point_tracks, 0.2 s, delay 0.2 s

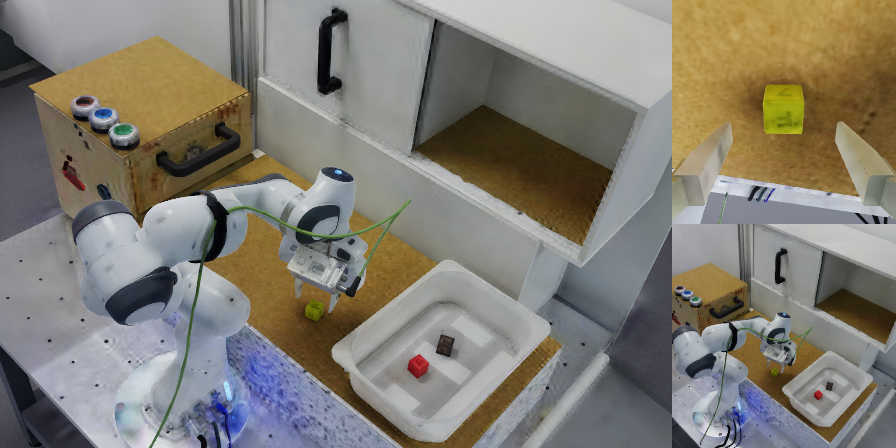R -47 171 1675, -15 83 53, 88 36 -32, 80. Camera 1300, 6 -74 -67
0: (322.5, 256.7, 1.611)
1: (296.2, 291.1, 1.691)
2: (334.5, 308.4, 1.659)

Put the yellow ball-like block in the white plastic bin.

0: (322.5, 264.1, 1.626)
1: (300.4, 299.4, 1.703)
2: (330.2, 313.1, 1.678)
